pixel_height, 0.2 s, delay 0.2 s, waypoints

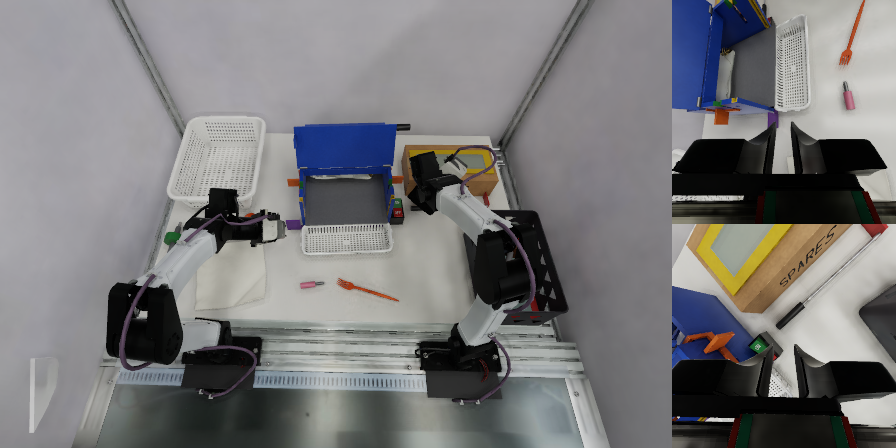R 253 851 581, 30 76 58, 75 19 -64, 30. L -148 823 465, 84 48 25, 4 41 -91, 20. Camera 960, 0 86 51, 100 0 0

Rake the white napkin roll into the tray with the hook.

R433199096498552501504 L283231137499499500501
